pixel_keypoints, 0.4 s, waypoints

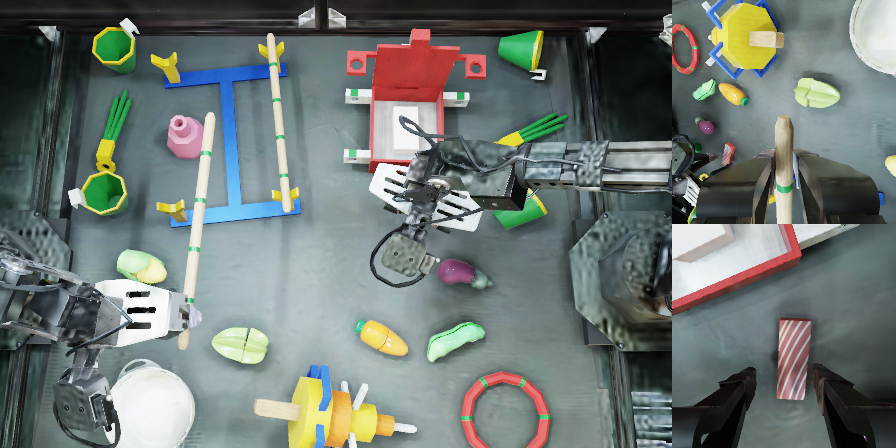R 121 -16 909, -2 24 97, 92 38 -7, 42. L -170 108 698, 47 26 84, -88 7 47, 9. Camera 908, 0 -26 -97

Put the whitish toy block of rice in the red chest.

R597455522564478520604502518 L270617500346640497359640503
